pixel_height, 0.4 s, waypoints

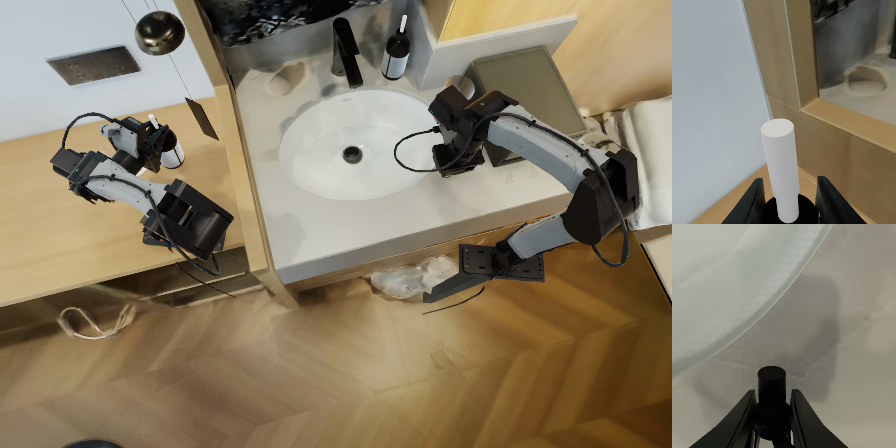R 282 860 401, 0 100 -1, 98 0 21, 19. L -384 776 465, 43 14 89, 89 12 -44, 26. Camera 980, 1 95 30, 100 -2 0

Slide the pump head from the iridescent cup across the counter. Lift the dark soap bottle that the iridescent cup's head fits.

R457183119501580501481 L171112297487501499474
